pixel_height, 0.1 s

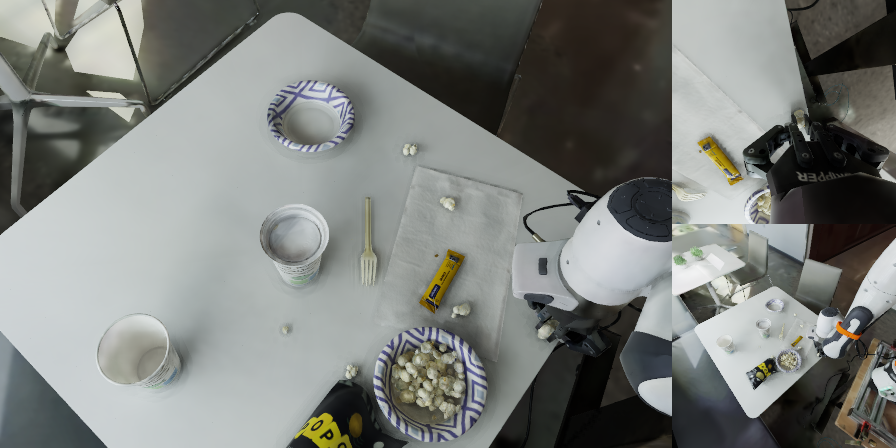R 311 751 216, 10 99 -2, 55 -8 -83, 19. Camera 765, 0 89 45, 100 -1 0

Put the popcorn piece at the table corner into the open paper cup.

R553323042500501500482
